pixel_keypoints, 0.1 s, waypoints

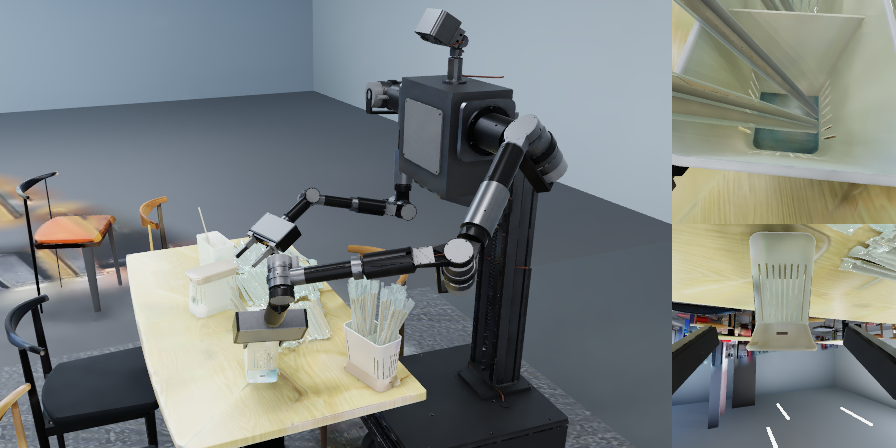R -268 105 2067, -66 66 -36, 65 27 -71, 82. L -170 278 1591, -22 47 86, 97 -2 26, 75. Camera 927, 0 -94 -34

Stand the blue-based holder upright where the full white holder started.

R439512500402543501423559498 L458674492462696489439701496
